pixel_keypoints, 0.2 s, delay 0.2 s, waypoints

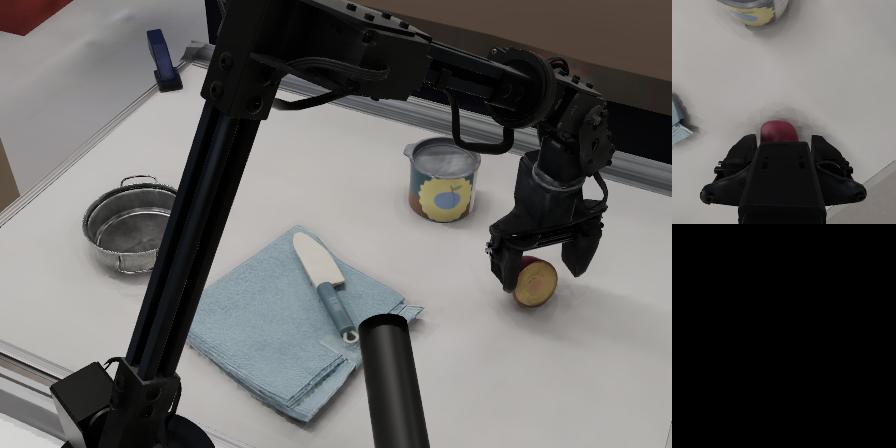R 168 35 717, 1 75 66, 95 -21 22, 55. Camera 537, 0 -75 -66

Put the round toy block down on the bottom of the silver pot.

R719417520678593523713580510
